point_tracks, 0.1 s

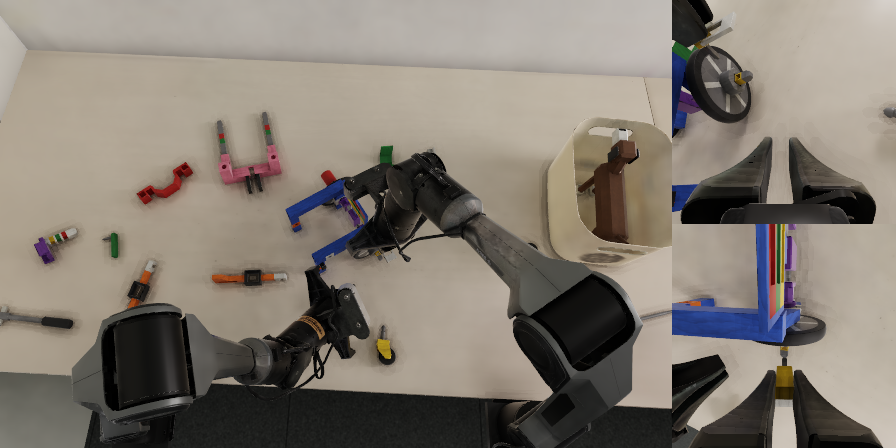R 83 32 820, -8 42 91, 86 -42 27, 11. L 25 123 853, 47 -32 82, 38 91 14, 12. Camera 878, 0 -37 -93
0: (399.5, 212.1, 0.711)
1: (377.5, 247.1, 0.816)
2: (392.9, 239.1, 0.824)
10: (315.6, 327.9, 0.755)
11: (353.4, 302.0, 0.856)
12: (346.5, 285.8, 0.851)

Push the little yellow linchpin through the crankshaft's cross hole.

0: (398.9, 212.4, 0.714)
1: (380.1, 245.2, 0.821)
2: (390.0, 240.1, 0.826)
10: (315.6, 328.0, 0.755)
11: (353.4, 302.1, 0.856)
12: (346.5, 285.8, 0.851)
